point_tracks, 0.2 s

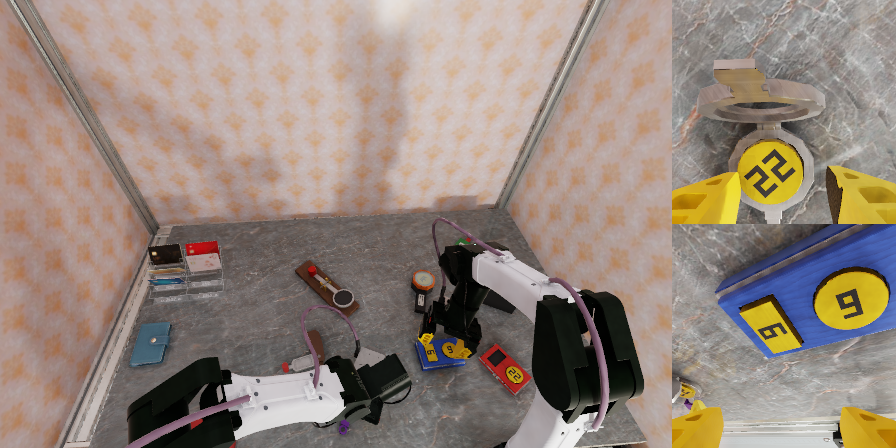R 232 271 732, -23 86 45, 93 33 -17, 59. L 51 369 715, 13 42 90, 93 26 -25, 43. Camera 800, -1 -69 -72
0: (462.9, 306.0, 0.678)
1: (423.7, 340.0, 0.738)
2: (458.7, 354.0, 0.725)
10: (355.8, 397.5, 0.607)
11: (373.8, 400.7, 0.707)
12: (346.1, 389.4, 0.723)

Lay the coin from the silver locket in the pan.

0: (462.9, 306.0, 0.678)
1: (423.7, 340.0, 0.738)
2: (458.6, 354.0, 0.725)
10: (352.5, 397.3, 0.618)
11: (370.4, 401.2, 0.718)
12: (343.1, 389.8, 0.734)
